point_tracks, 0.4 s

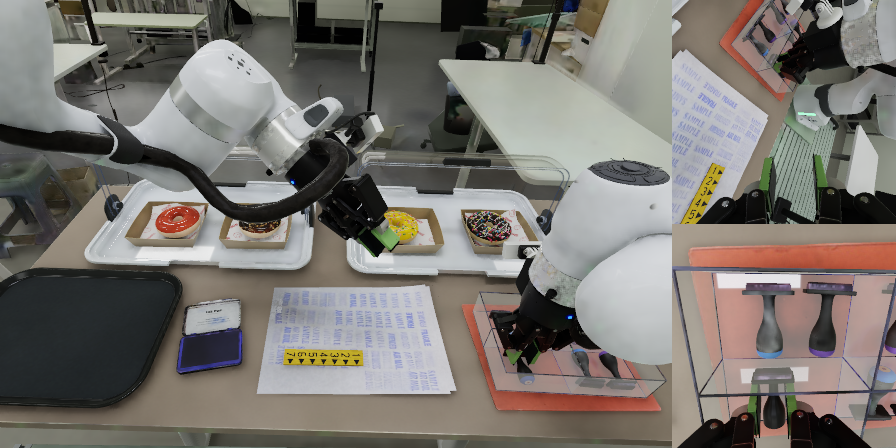R 299 210 618, -2 78 63, 100 3 0, 24. L 65 27 543, 68 73 6, 39 -30 -87, 38. Camera 573, 3 -78 -63
0: (549.5, 306.8, 0.542)
1: (507.9, 354.0, 0.618)
2: (535.4, 355.0, 0.618)
10: (324.0, 180.9, 0.536)
11: (392.8, 237.8, 0.518)
12: (372.4, 248.2, 0.568)

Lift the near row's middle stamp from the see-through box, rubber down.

0: (579.8, 281.4, 0.509)
1: (529.9, 335.0, 0.583)
2: (558.7, 337.0, 0.584)
10: (323.9, 180.9, 0.536)
11: (392.6, 237.7, 0.518)
12: (372.2, 248.3, 0.568)
